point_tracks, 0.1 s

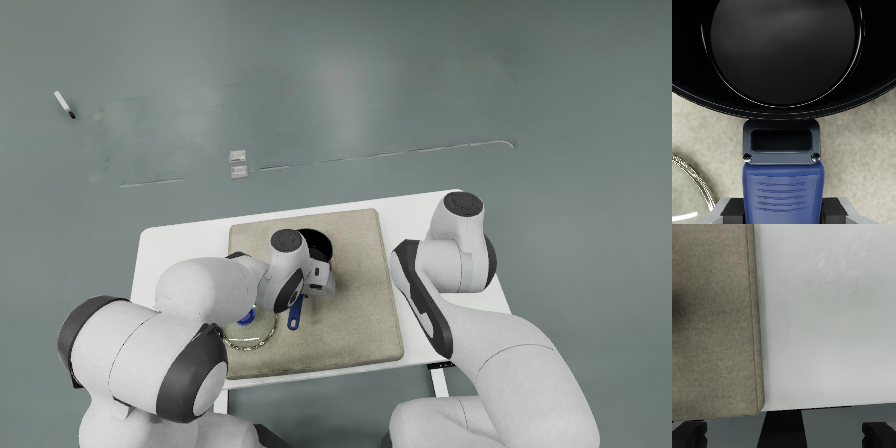R 230 119 961, 1 55 83, 100 -4 1, 78. L -102 190 1118, 2 55 83, 100 7 -7, 34. Camera 1177, -2 -54 -84
0: (444.2, 248.9, 0.861)
1: (412.9, 275.4, 0.960)
2: (454.3, 273.6, 0.961)
10: (294.3, 273.6, 1.018)
11: (308.6, 294.0, 1.116)
12: (289.1, 292.4, 1.120)

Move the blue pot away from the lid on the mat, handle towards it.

0: (462.7, 254.0, 0.853)
1: (429.8, 280.4, 0.952)
2: (471.5, 278.0, 0.953)
10: (295.7, 270.1, 1.008)
11: (303.9, 291.3, 1.106)
12: (297.1, 289.1, 1.110)
